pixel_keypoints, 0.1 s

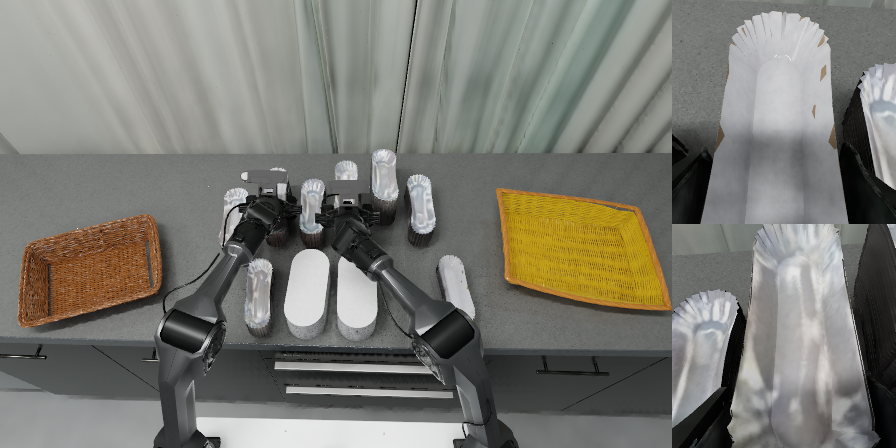R 23 -38 1060, -3 -30 95, 100 -1 3, 63. L -152 -54 1087, -1 -24 97, 100 3 1, 66. Camera 986, -2 -56 -83

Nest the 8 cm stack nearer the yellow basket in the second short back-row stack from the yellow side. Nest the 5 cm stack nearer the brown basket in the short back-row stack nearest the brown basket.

R516500501492478501532478501 L432485502458470502419469502
